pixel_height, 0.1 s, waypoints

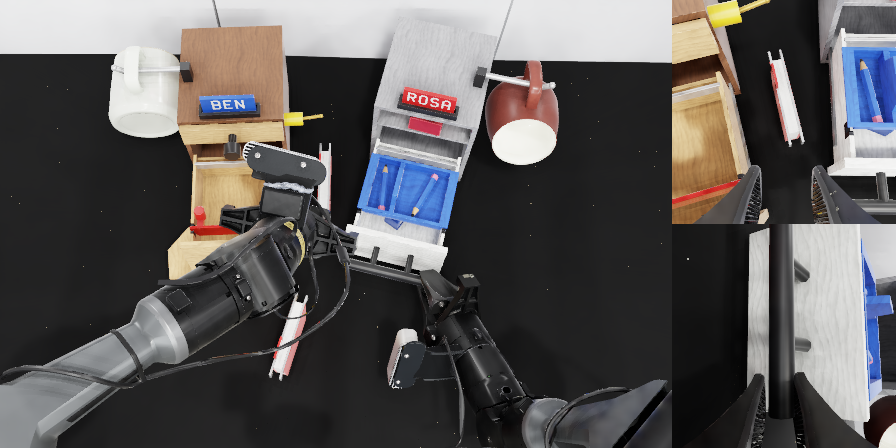R 115 833 283, -31 40 86, 12 -88 46, 13. L -38 734 334, 15 78 61, 97 0 -23, 26. Camera 884, 0 92 40, 100 0 0

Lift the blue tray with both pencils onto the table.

R429284050499500501487 L359202135502497502499
